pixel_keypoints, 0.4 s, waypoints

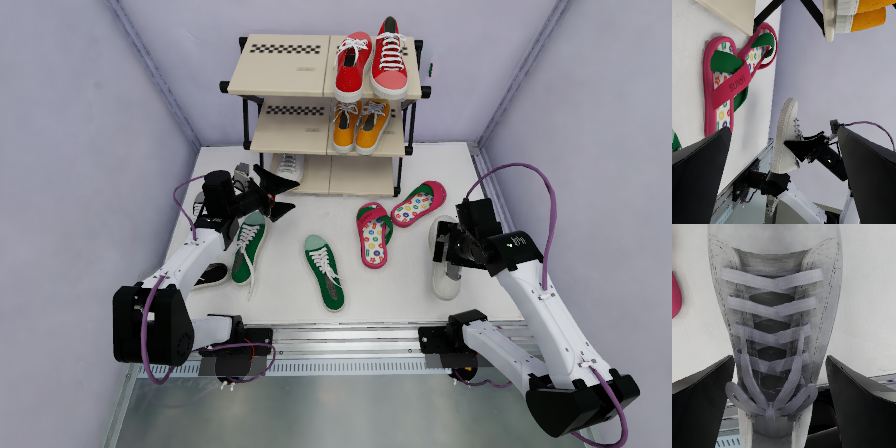R 306 86 746, 9 1 100, 98 16 -9, 76. L -121 -81 772, 71 -44 55, 24 -58 -78, 87. Camera 849, -1 -50 -86

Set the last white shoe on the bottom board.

R624550484586538472606532495 L417485501465451486458491494
